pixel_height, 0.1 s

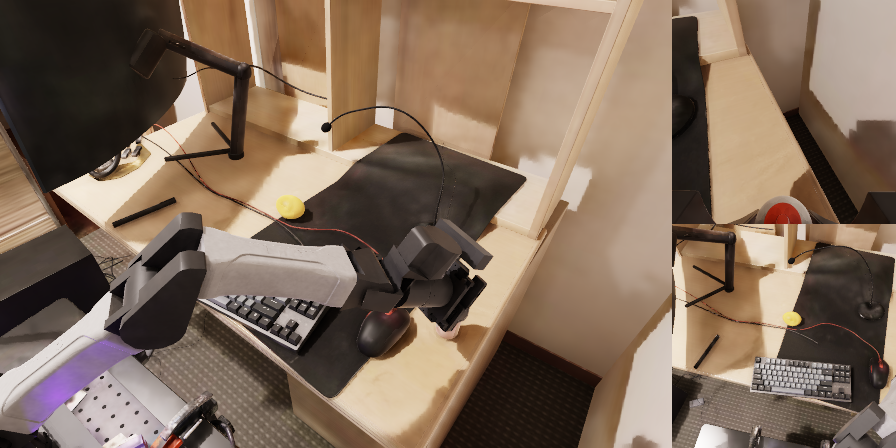R 198 565 438, 74 52 42, 49 0 -87, 37. Camera 628, -1 65 76, 100 1 0

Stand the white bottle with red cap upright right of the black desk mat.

R453308064500500500492
